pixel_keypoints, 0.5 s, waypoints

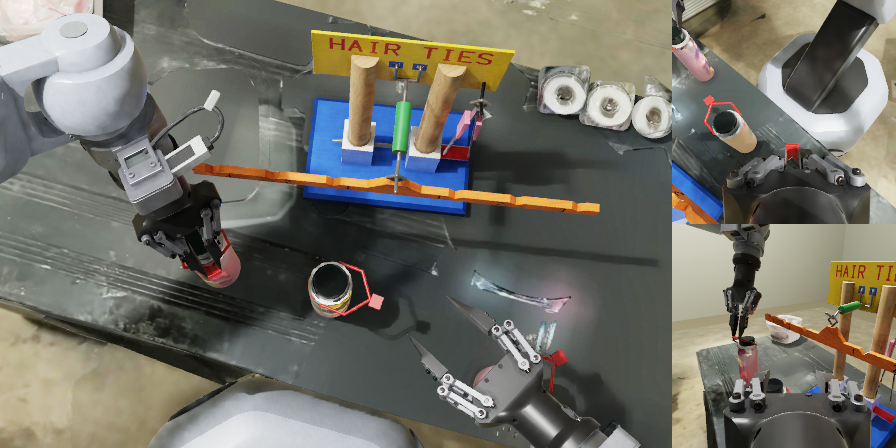R 104 103 863, -67 -61 44, 72 -67 16, 58. L -139 49 915, 22 59 77, -88 46 -10, 15. Camera 1134, 0 -22 -98

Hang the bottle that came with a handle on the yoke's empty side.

R684765500571687500626606500 L285427500347540485360520485
